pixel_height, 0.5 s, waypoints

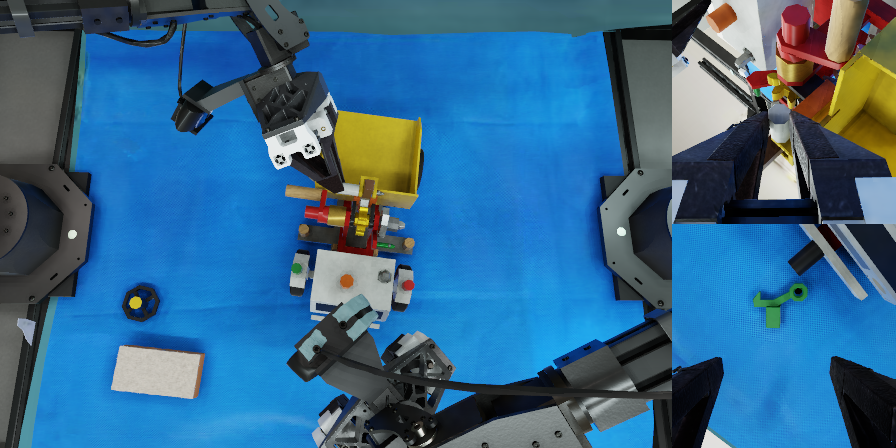R 40 563 -56, -19 97 17, 74 3 67, 60. L 1 488 164, 39 62 -68, 9 71 70, 11. Camera 657, 1 97 23, 100 -1 0

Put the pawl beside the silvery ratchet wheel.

R362384062503503496501 L332181170500500500489
